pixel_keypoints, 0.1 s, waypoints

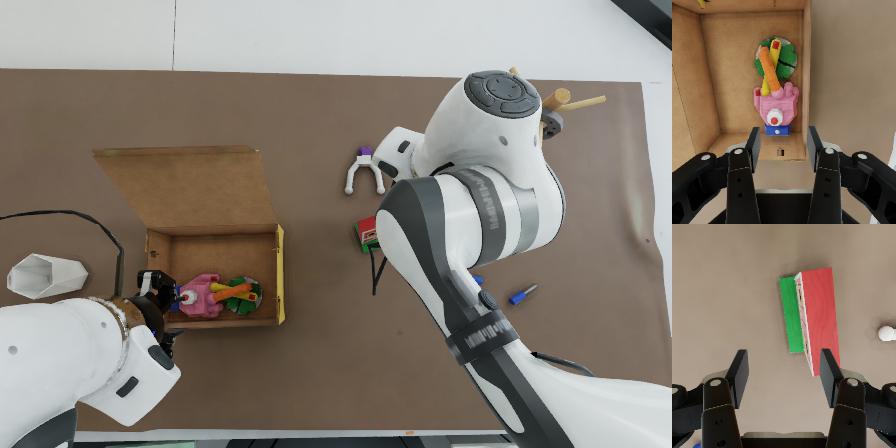R 118 3 630, -10 37 92, -17 -92 35, 55. L -247 140 525, -4 13 99, 1 99 -13, 46. Camera 751, 2 -15 -99

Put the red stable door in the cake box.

R563446530559518525546461527 L299671480341687481344615486
